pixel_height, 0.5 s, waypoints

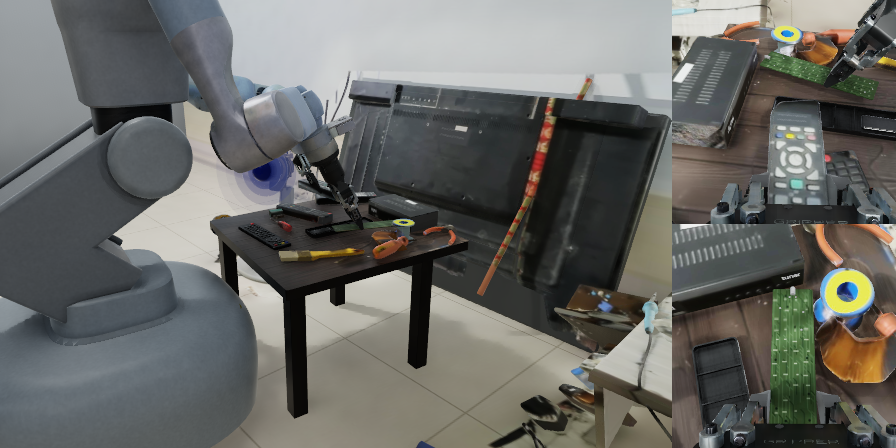R 51 413 1161, 42 90 13, 28 0 -96, 38. L -25 378 1335, 48 69 -55, -76 1 -65, 45. Camera 448, 0 34 94, 100 0 0

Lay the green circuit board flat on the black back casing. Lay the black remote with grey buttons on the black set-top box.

R357222036500497500487 L333186075500493500485
